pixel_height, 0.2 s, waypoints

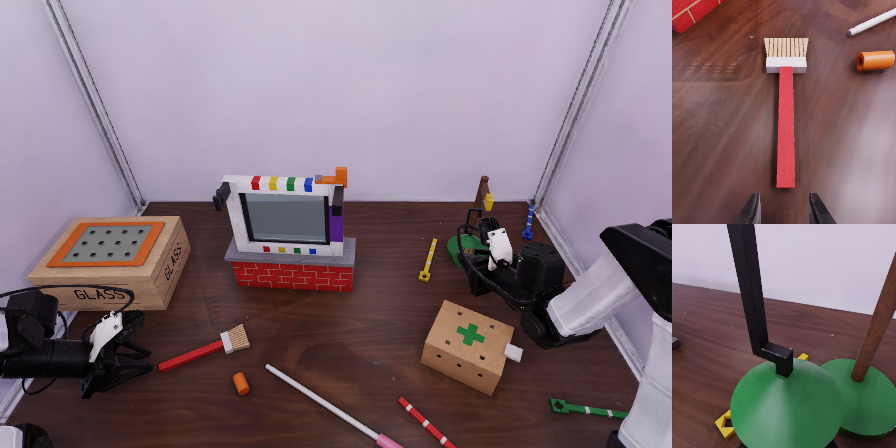R 273 576 584, -35 25 90, 93 -1 36, 29. L -352 621 371, 69 63 34, 44 0 -90, 30. Camera 663, -1 64 77, 100 1 0

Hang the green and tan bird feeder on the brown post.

R468247105506497502471 L144361043500500500499
